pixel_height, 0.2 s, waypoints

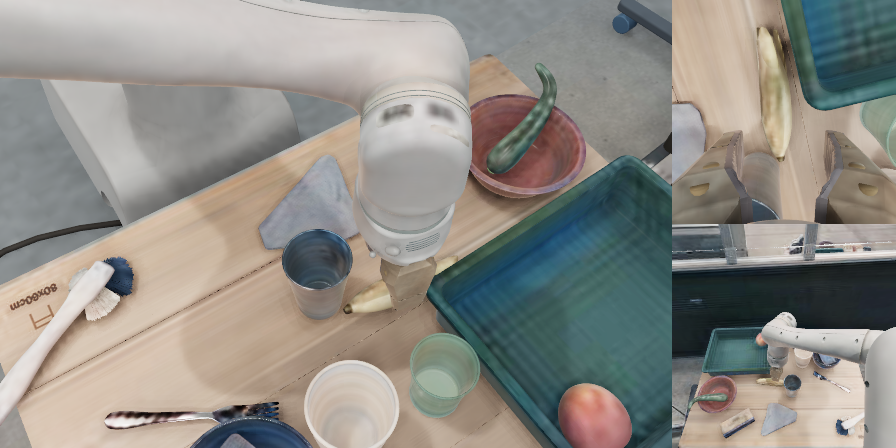R 61 617 342, 5 100 7, 34 5 -94, 75. Camera 707, 0 84 55, 100 0 0

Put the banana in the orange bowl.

R392278070500500500501
